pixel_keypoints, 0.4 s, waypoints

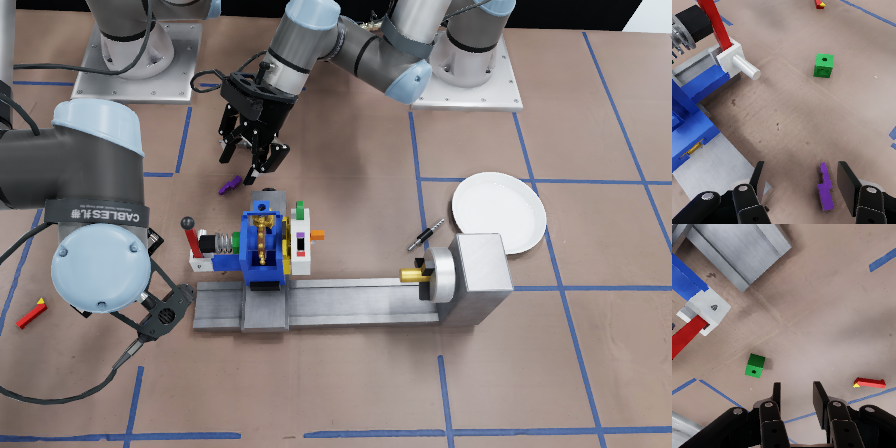R -311 71 693, -35 10 93, -62 72 -32, 32. L -178 -96 851, -48 76 43, -71 -63 31, 62. Camera 792, 5 -49 -87

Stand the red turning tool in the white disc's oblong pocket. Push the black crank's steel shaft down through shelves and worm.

R252552548261555533249609525 L461324550418364564425408552
